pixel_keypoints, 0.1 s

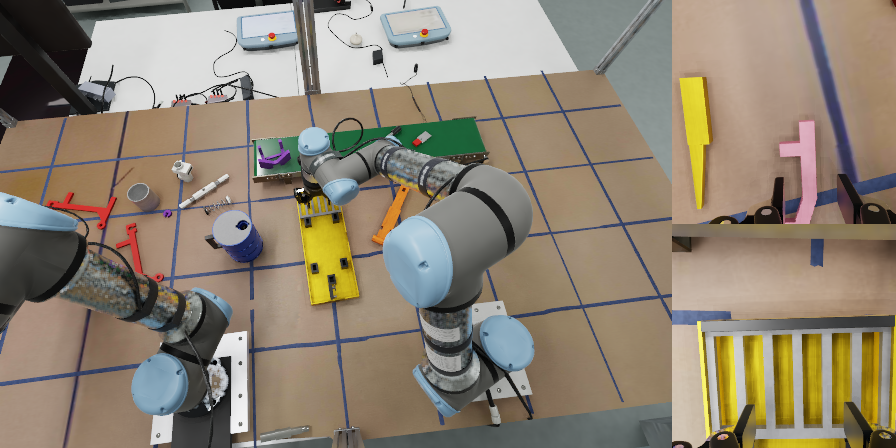R -55 -67 1103, 2 42 91, 99 -16 5, 62. L -786 169 1031, 2 42 91, 99 10 -7, 39. Camera 1019, -2 -42 -91

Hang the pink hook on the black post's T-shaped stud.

R480440500473472500494466500 L215565505256584504235581505
